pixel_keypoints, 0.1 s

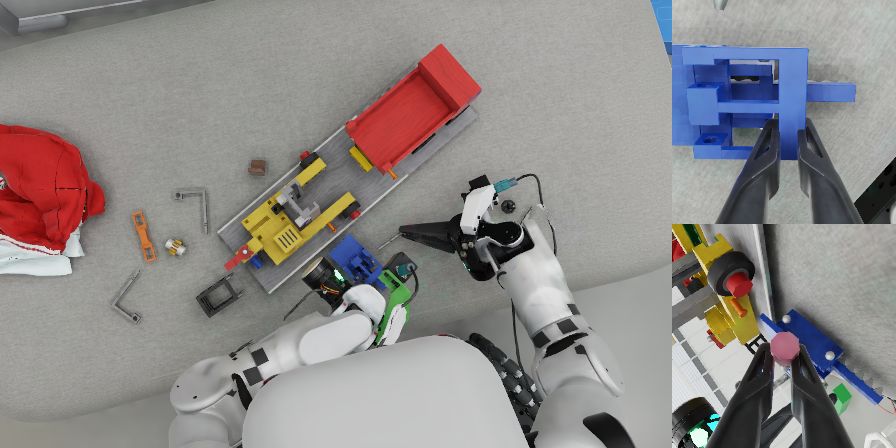R 104 9 992, -86 -11 49, 37 53 76, 9. L 44 83 996, 16 -28 95, 72 69 8, 9. Camera 1023, 1 -9 -100

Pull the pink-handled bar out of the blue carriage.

R659524498573504501577515495 L523641500539595500528582500
